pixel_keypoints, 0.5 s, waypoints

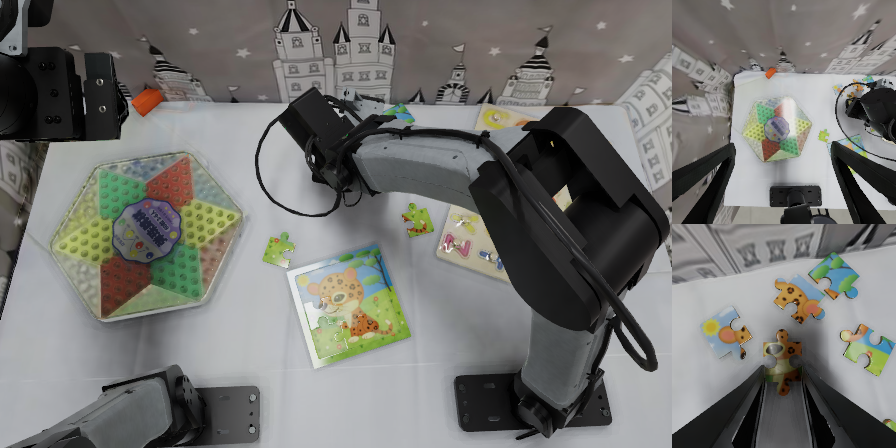R 27 -96 752, 8 -16 98, 98 19 -5, 38. L -249 -106 432, -3 -13 99, 100 -4 2, 98. Camera 684, 1 -35 -94

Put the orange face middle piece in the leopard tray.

R518403435500388442535399447 L138298500
